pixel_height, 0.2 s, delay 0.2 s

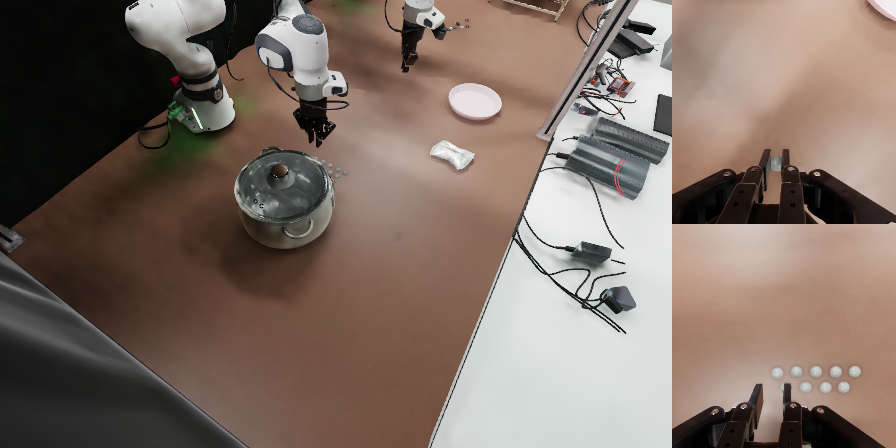R -59 777 804, 0 100 0, 83 0 -55, 23. L 256 792 1193, -3 100 -2, 12 -2 -99, 14. Camera 855, 0 84 54, 100 0 0

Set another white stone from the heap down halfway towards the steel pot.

R315140079500500500499 L406078027503499496486
